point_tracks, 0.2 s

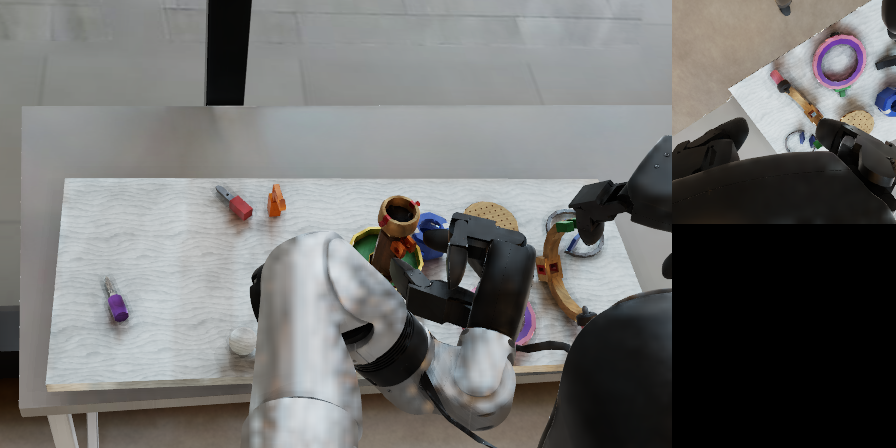R 266 25 791, -13 62 78, -91 -38 15, 60, tips -24 63 126, -23 131 118, -53 60 56. L 72 25 781, -75 -46 48, 67 -49 56, 38, tips 4 58 129, 3 105 132, 42 40 58. Camera 780, 14 -61 -78
0: (687.6, 162.6, 0.698)
1: (671.7, 268.6, 0.785)
2: (587.1, 234.5, 0.797)
3: (-0.024, 0.063, 0.126)
4: (-0.023, 0.131, 0.118)
5: (-0.053, 0.060, 0.056)
10: (530.9, 320.8, 0.723)
11: (436.0, 235.9, 0.797)
12: (396.1, 268.9, 0.764)
13: (0.004, 0.058, 0.129)
14: (0.003, 0.105, 0.132)
15: (0.042, 0.040, 0.058)

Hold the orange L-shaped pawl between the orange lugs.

0: (687.5, 162.6, 0.698)
1: (674.7, 269.9, 0.784)
2: (584.1, 233.3, 0.797)
10: (536.6, 323.2, 0.719)
11: (443.6, 234.9, 0.795)
12: (399.2, 271.5, 0.759)
13: (0.003, 0.059, 0.129)
14: (0.003, 0.104, 0.132)
